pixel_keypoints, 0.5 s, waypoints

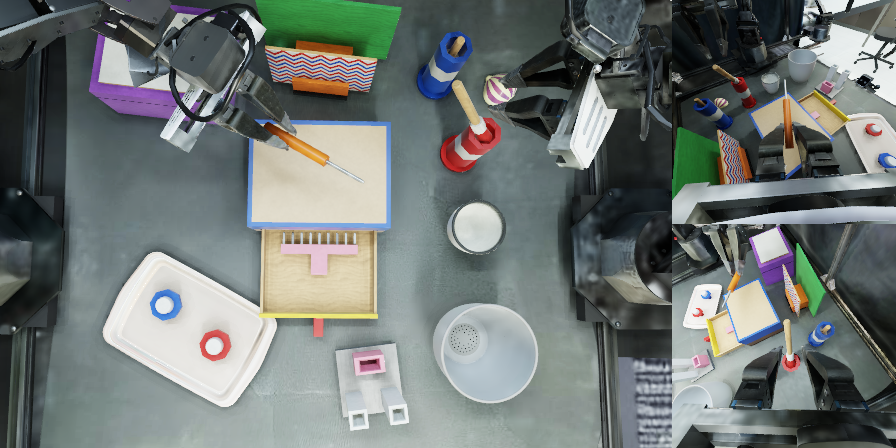R 183 -142 504, -66 -16 74, 42 -89 18, 26. L -59 -101 527, 72 50 48, -52 85 -9, 12. Camera 700, 3 -8 -100

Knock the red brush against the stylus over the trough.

R821285535685352472684286475 L358266500444379501453358499
